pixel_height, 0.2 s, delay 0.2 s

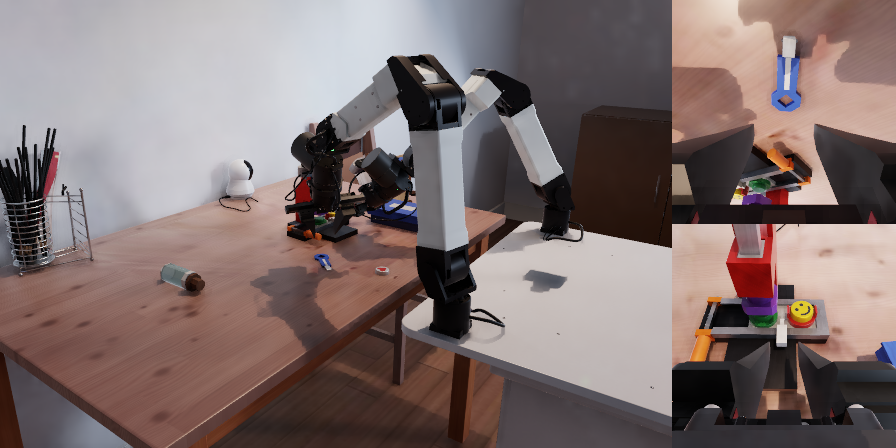R 34 442 1364, -62 57 53, 64 -1 76, 26. L -22 425 1169, -5 92 38, -96 7 -28, 44. Camera 502, 0 33 94, 100 -1 0

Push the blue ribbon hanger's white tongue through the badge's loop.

R348211060500500500501 L324244048498502507501
